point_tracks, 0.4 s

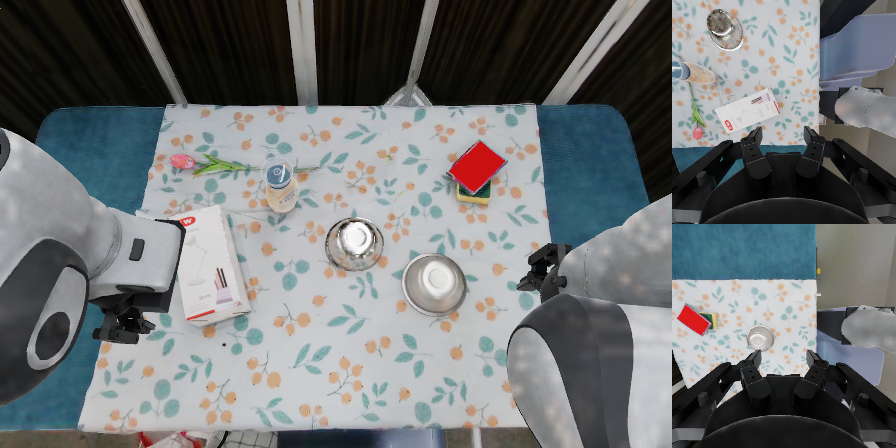R 249 119 542, -2 37 93, -8 92 -37, 71. L -244 97 556, -2 41 91, -6 91 -41, 64. Camera 843, 1 -37 -93
0: (582.3, 296.9, 0.431)
1: (526.5, 282.4, 0.559)
2: (533.1, 353.6, 0.525)
10: (107.9, 268.8, 0.446)
11: (143.2, 330.0, 0.538)
12: (158.3, 267.1, 0.573)

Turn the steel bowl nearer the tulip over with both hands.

0: (564.0, 284.3, 0.516)
1: (510.4, 285.7, 0.636)
2: (512.1, 319.2, 0.618)
10: (232.1, 258.4, 0.528)
11: (253.7, 297.2, 0.629)
12: (257.6, 273.8, 0.644)
